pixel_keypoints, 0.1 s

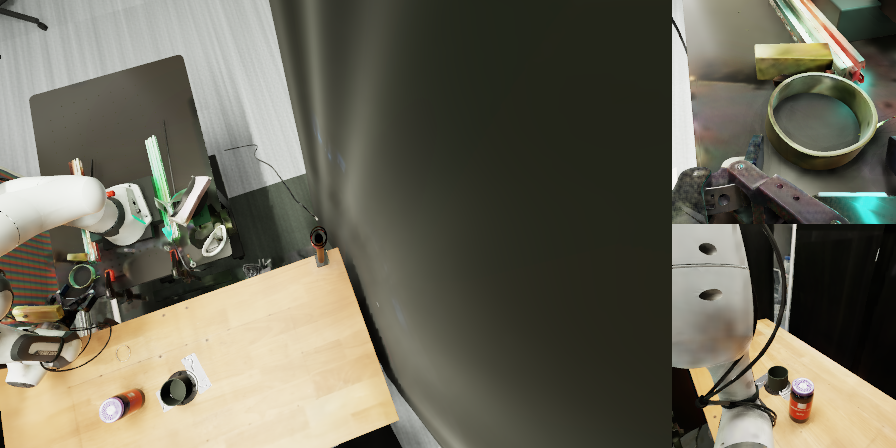R -894 214 1245, -1 -70 72, 100 -2 0, 87. Camera 1258, 0 -24 -97

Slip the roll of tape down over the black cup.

R230631506231587506265586506
